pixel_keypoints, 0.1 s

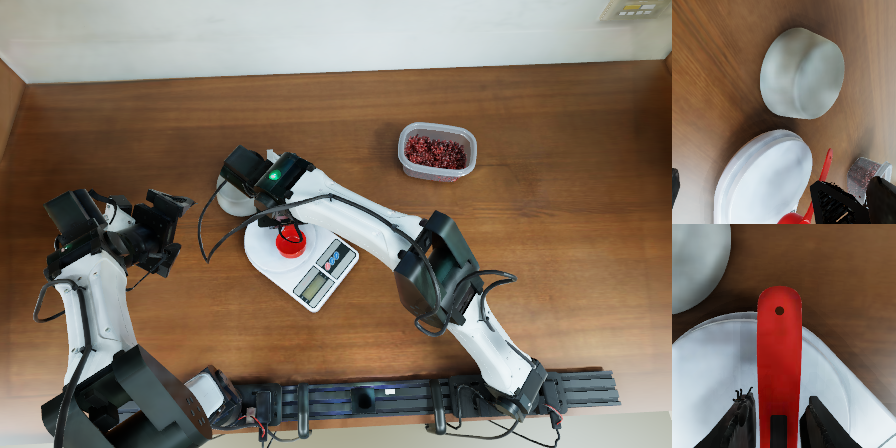R -93 -23 858, -4 9 100, 99 -12 5, 18. L -277 2 785, 31 -27 91, 34 -86 -37, 94. Camera 864, 0 -39 -92

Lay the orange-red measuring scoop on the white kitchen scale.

R439472497439481498451480497 L296532500353457499339543501
